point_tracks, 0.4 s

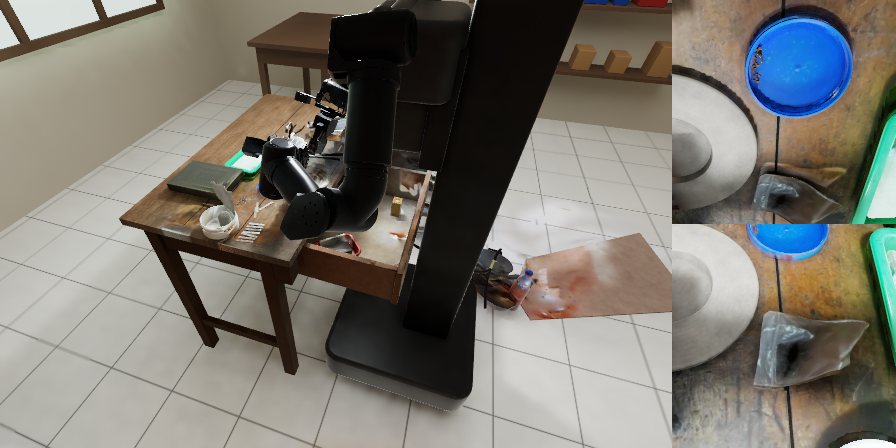R -71 -250 1184, -36 86 35, 31 -24 92, 56. L -130 -147 1072, -3 22 98, 28 -94 22, 56. Camera 687, -1 -74 -68
0: (327.7, 117.1, 1.142)
1: (311.2, 151.8, 1.150)
2: (319.4, 150.7, 1.219)
10: (290.6, 161.5, 0.955)
11: (297.9, 165.7, 1.080)
12: (290.5, 187.9, 1.064)

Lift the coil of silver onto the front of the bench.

0: (319.9, 100.8, 1.125)
1: (306.3, 138.0, 1.113)
2: (318.7, 137.4, 1.214)
10: (277.3, 145.5, 0.920)
11: (294.5, 148.9, 1.047)
12: (282.9, 181.6, 1.022)
